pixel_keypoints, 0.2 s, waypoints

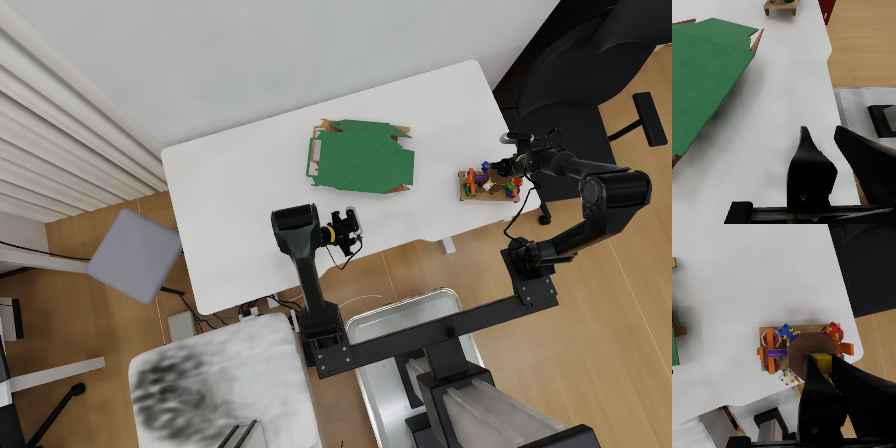R 526 -168 1157, 2 -2 100, 100 5 -2, 19. L 66 25 1196, 66 -6 75, 31 93 -19, 34. Camera 1255, 0 -21 -98

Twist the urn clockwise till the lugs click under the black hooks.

R695394492673395491680396491 L496516500523525499518498501
